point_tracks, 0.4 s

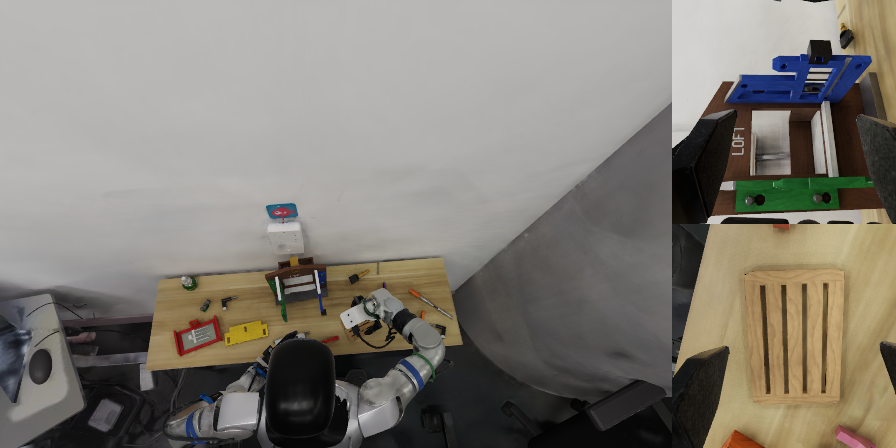R 77 299 1120, -27 52 81, -44 -81 38, 80. L -119 325 1026, 65 -65 40, -7 47 88, 64. Camera 1205, 2 -43 -90
0: (374.2, 306.7, 1.023)
1: (368.2, 334.6, 1.101)
2: (353.3, 305.2, 1.139)
10: (263.9, 371.6, 0.978)
11: (294.9, 340.3, 1.063)
12: (294.1, 334.7, 0.990)

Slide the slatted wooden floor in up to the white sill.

0: (371.7, 309.4, 1.046)
1: (367.2, 336.8, 1.124)
2: (352.5, 308.0, 1.164)
10: (263.9, 371.6, 0.978)
11: (294.9, 340.3, 1.064)
12: (294.0, 334.6, 0.989)
